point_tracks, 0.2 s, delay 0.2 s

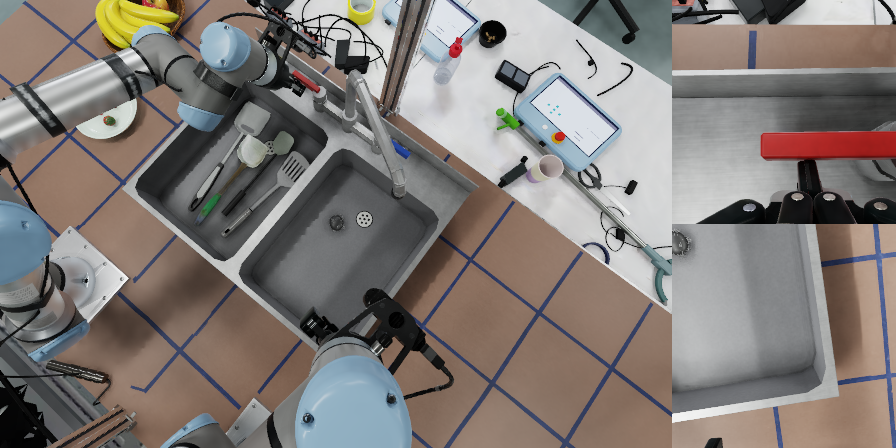R 11 192 521, 0 19 98, 70 70 -13, 88. L -104 -362 849, 30 -20 93, 78 62 -12, 0. Camera 976, -1 -18 -98
0: (345.4, 362.6, 0.403)
1: (319.5, 319.9, 0.528)
2: (367.7, 371.3, 0.514)
10: (273.7, 72.8, 0.737)
11: (298.7, 85.7, 0.848)
12: (292.7, 81.3, 0.850)

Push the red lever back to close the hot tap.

0: (345.5, 362.6, 0.403)
1: (319.6, 319.9, 0.528)
2: (367.8, 371.2, 0.514)
10: (272.7, 73.7, 0.736)
11: (297.9, 86.5, 0.847)
12: (291.9, 82.1, 0.849)
